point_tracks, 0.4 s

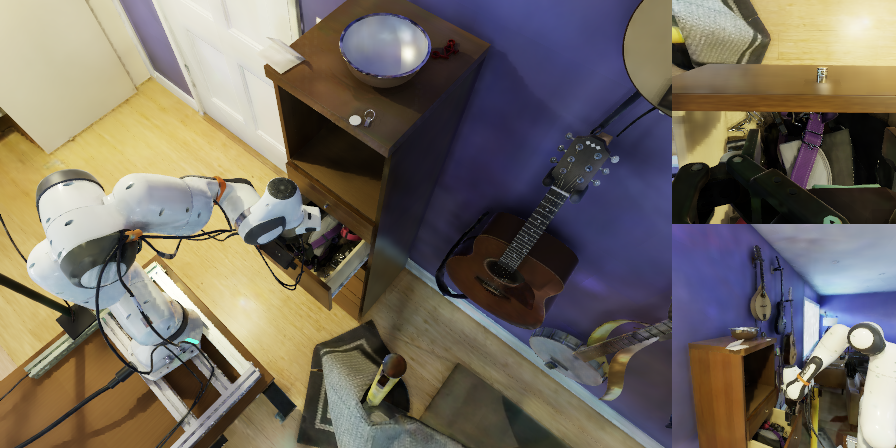R -128 77 1312, 0 46 89, -77 -57 30, 86. Camera 1327, 0 -45 -89
0: (290.2, 231.6, 1.205)
1: (307.0, 259.6, 1.296)
2: (281.2, 239.2, 1.327)

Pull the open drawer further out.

0: (297.4, 235.3, 1.269)
1: (312.8, 261.5, 1.360)
2: (288.2, 241.7, 1.391)
